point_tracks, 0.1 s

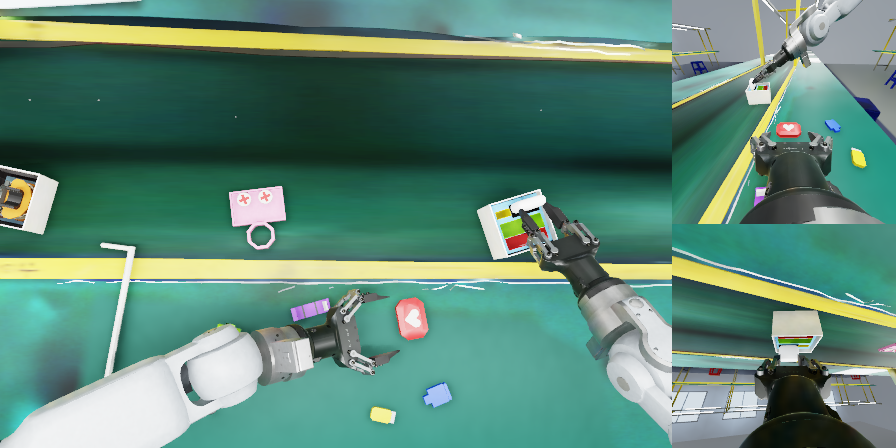R 324 -26 824, -28 -70 66, -95 28 -10, 38. L 93 165 823, 82 -8 57, 18 98 -12, 87. Camera 868, 6 -13 -99
0: (575.9, 262.9, 0.745)
1: (548.8, 203.5, 0.827)
2: (516.6, 213.1, 0.821)
10: (332.3, 339.2, 0.755)
11: (398.6, 356.7, 0.817)
12: (386.2, 291.7, 0.830)

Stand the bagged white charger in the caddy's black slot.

0: (576.7, 263.9, 0.742)
1: (539.1, 207.4, 0.822)
2: (528.0, 210.6, 0.820)
10: (332.4, 339.3, 0.755)
11: (398.7, 356.9, 0.817)
12: (386.1, 291.6, 0.830)
